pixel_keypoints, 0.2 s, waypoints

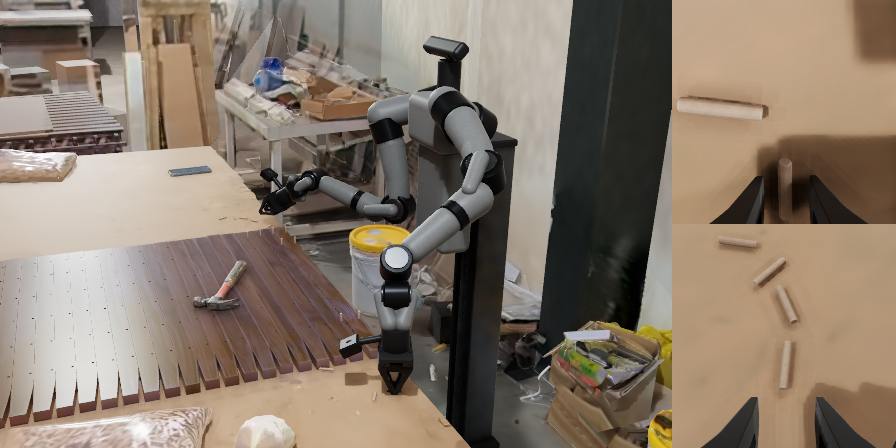R -230 -44 2393, -69 38 62, 54 -30 79, 24. L 117 325 1485, 1 94 34, 4 -34 94, 19. Camera 826, 0 -94 -34

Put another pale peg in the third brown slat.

R453457500424483498434476502 L583650494563717496564735492
